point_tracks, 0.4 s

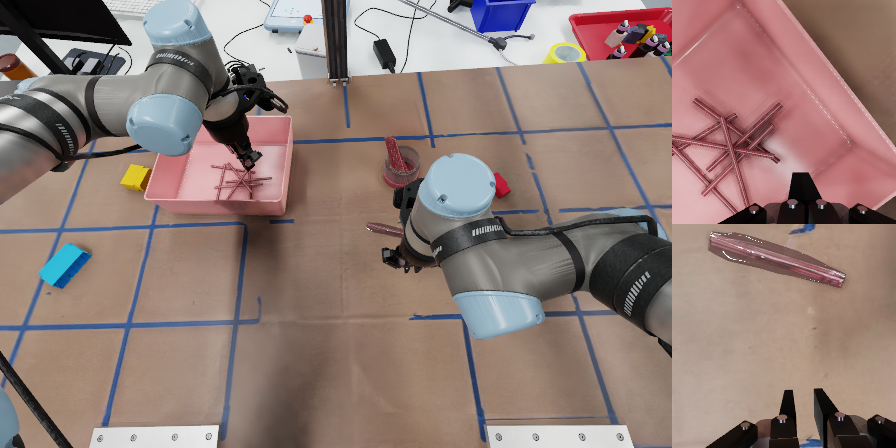R 151 86 632, 5 41 91, 100 -4 -4, 16. L -192 -130 693, 6 42 91, 74 59 -32, 0. Camera 704, -5 -41 -91
0: (423.3, 245.9, 0.522)
1: (402.3, 267.0, 0.632)
2: (420.2, 266.3, 0.631)
10: (229.0, 127.2, 0.584)
11: (251.9, 167.5, 0.690)
12: (245.9, 162.6, 0.696)

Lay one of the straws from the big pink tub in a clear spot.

0: (422.7, 245.4, 0.522)
1: (401.6, 266.9, 0.632)
2: (419.8, 266.2, 0.630)
10: (173.8, 131.5, 0.582)
11: (205.9, 170.4, 0.689)
12: (199.0, 166.6, 0.694)
